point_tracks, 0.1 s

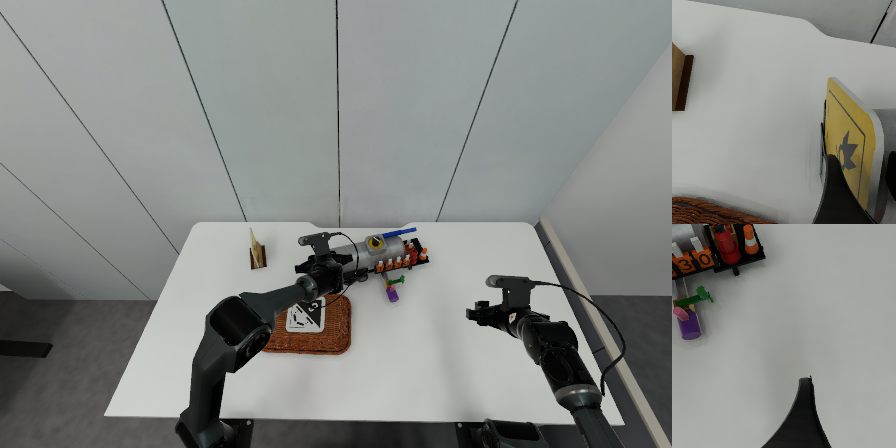R 371 199 731, 7 2 100, 100 5 -7, 60. L -46 104 941, -16 -8 98, 97 -20 14, 30. Camera 955, -2 -63 -77
0: (519.2, 323.3, 0.611)
1: (475.2, 306.7, 0.734)
2: (510.0, 309.0, 0.728)
10: (326.1, 266.8, 0.823)
11: (329.0, 256.4, 0.945)
12: (313.0, 259.9, 0.937)

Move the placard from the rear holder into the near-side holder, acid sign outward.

0: (519.2, 323.3, 0.611)
1: (475.3, 306.7, 0.734)
2: (509.9, 309.0, 0.728)
10: (326.6, 267.2, 0.824)
11: (329.0, 256.9, 0.945)
12: (314.2, 260.1, 0.939)
